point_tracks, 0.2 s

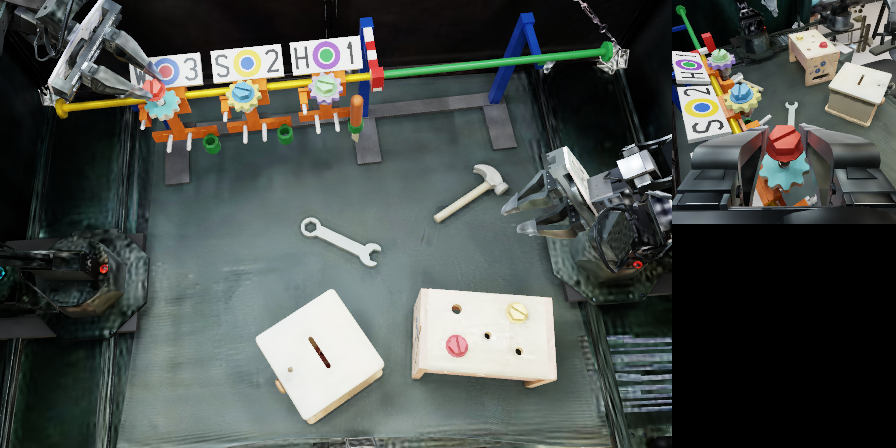R 259 -7 799, -76 36 54, 63 61 47, 37. L -265 -199 800, 86 45 23, -39 88 -28, 25. Camera 1003, -2 -37 -93
0: (602.9, 185.2, 0.733)
1: (507.6, 206.3, 0.785)
2: (526.9, 231.1, 0.812)
10: (68.7, 40.1, 0.772)
11: (142.7, 97.3, 0.794)
12: (157.8, 71.9, 0.806)

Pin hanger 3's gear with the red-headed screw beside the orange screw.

0: (602.9, 185.2, 0.733)
1: (507.6, 206.3, 0.785)
2: (527.0, 231.2, 0.812)
10: (71.6, 44.7, 0.781)
11: (148.8, 94.2, 0.804)
12: (155.5, 83.0, 0.810)
